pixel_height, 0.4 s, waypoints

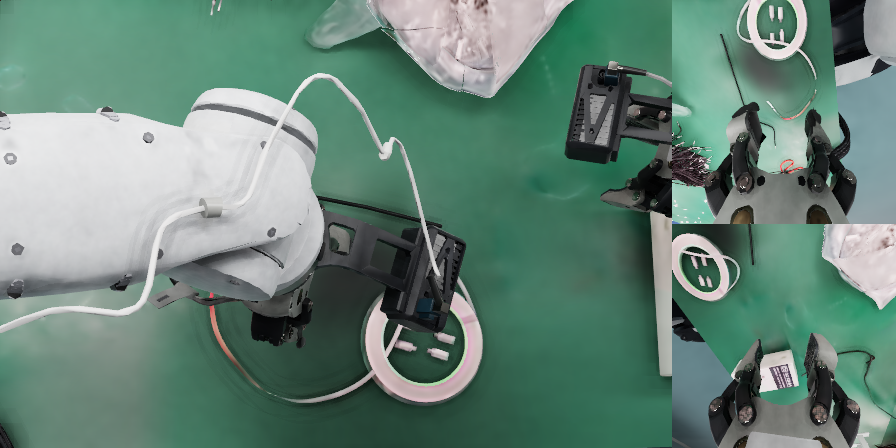R 355 728 218, -29 96 8, 24 -1 97, 60. L 80 724 100, 27 96 -8, -27 -1 -96, 58. Camera 866, 14 97 21, 99 -15 0

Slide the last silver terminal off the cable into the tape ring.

done
